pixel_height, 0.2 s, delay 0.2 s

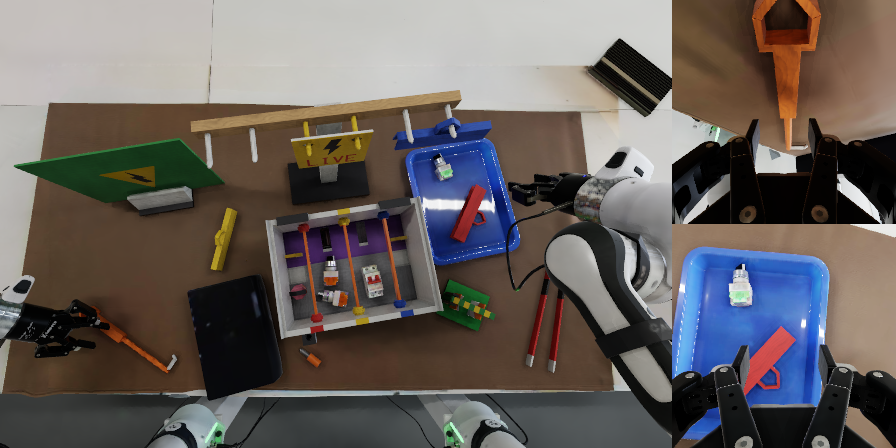R 438 658 191, -12 90 42, 96 0 28, 59. L -574 806 -163, 53 77 -35, 56 -1 83, 50. Camera 866, 2 99 15, 100 -2 0

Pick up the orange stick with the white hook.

R525183208500500500501 L100336056500497501499
